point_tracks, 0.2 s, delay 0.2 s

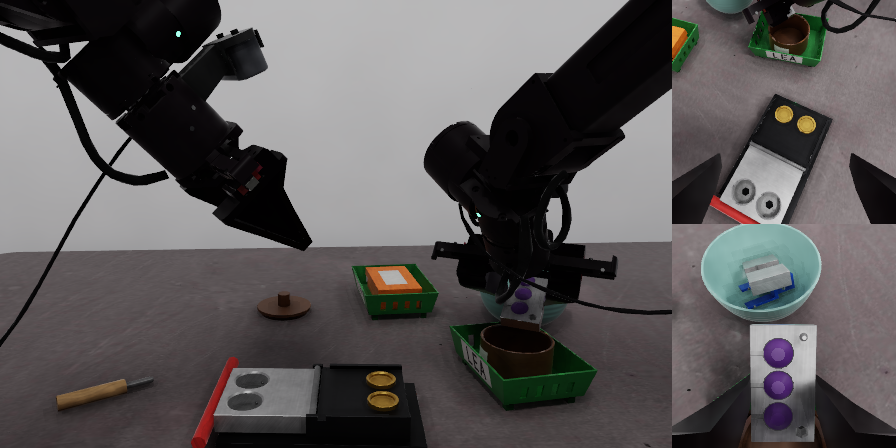R 204 77 634, 33 54 78, 89 10 -45, 40. L -48 2 483, 63 64 44, 42 21 -88, 83. Camera 307, 0 -97 -23
0: (514.8, 237.6, 0.540)
1: (497.1, 290.8, 0.647)
2: (554.5, 299.5, 0.620)
10: (168.1, 121.7, 0.429)
11: (300.8, 241.1, 0.437)
12: (258.9, 214.5, 0.529)

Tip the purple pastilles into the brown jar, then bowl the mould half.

0: (508.9, 261.5, 0.527)
1: (502.2, 288.3, 0.641)
2: (548.7, 295.7, 0.619)
10: (168.1, 121.9, 0.429)
11: (300.8, 241.3, 0.437)
12: (258.9, 214.6, 0.529)
